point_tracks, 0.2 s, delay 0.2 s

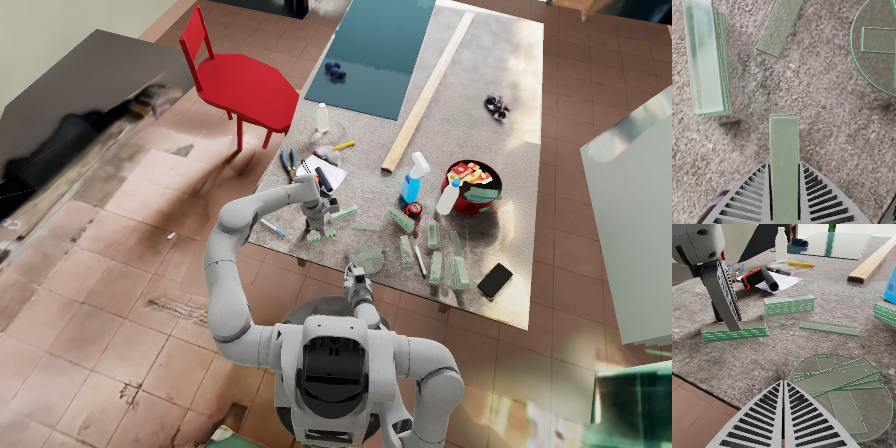R 60 164 1375, -12 -45 89, 99 -11 8, 0. L -59 35 1482, 12 47 87, 29 82 -49, 26. Camera 1323, 2 -52 -85
0: (356.6, 284.3, 1.269)
1: (348.7, 266.3, 1.374)
2: (353.8, 265.7, 1.376)
10: (317.3, 218.5, 1.377)
11: (323.5, 237.1, 1.470)
12: (320.4, 227.8, 1.493)

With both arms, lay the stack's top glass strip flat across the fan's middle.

0: (356.6, 284.4, 1.269)
1: (348.7, 266.3, 1.374)
2: (353.8, 265.7, 1.376)
10: (321.7, 217.5, 1.350)
11: (327.5, 235.5, 1.445)
12: (324.9, 228.3, 1.463)
